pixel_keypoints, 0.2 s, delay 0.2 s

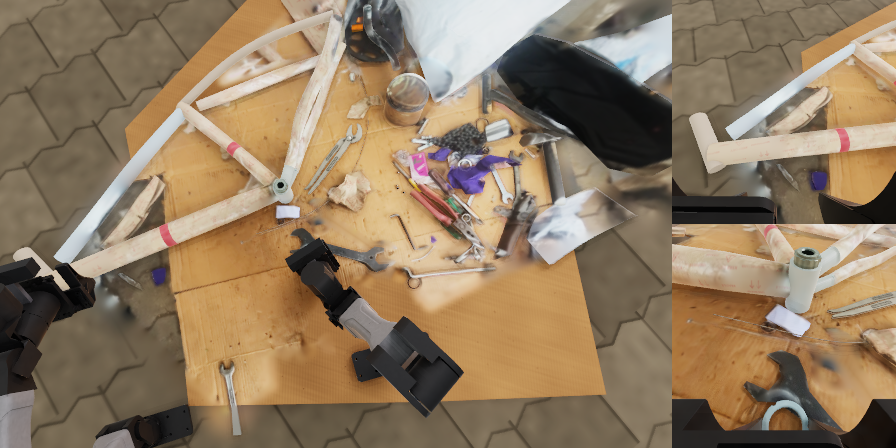R -60 88 1041, -39 -57 73, 84 -54 4, 44. L -541 134 815, -20 -51 84, 96 -28 6, 73. Camera 1046, 0 -24 -97

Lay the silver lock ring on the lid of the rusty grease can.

R494592447472545450479540449 L216661500264586500216607500
